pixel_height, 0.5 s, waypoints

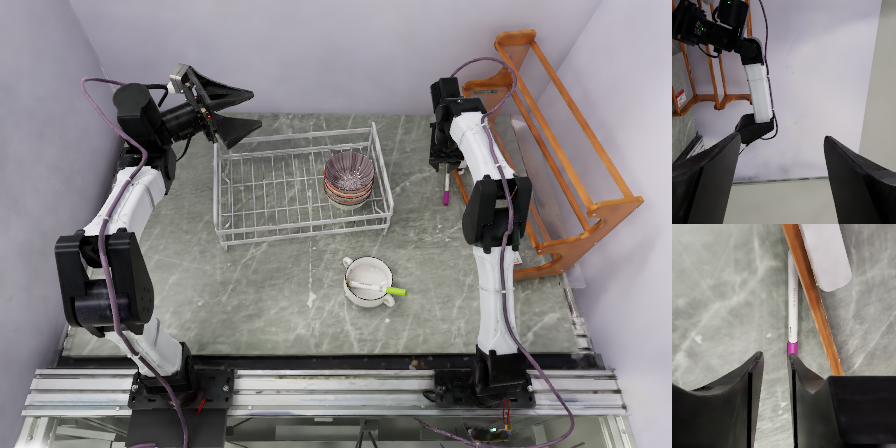R 308 889 717, 21 91 35, 97 -15 -18, 22. L -134 591 597, 86 -7 51, -7 -100 -2, 70. Camera 967, 3 85 52, 100 -4 0

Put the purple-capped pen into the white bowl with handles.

R448184027495499493499 L249109376500500500499
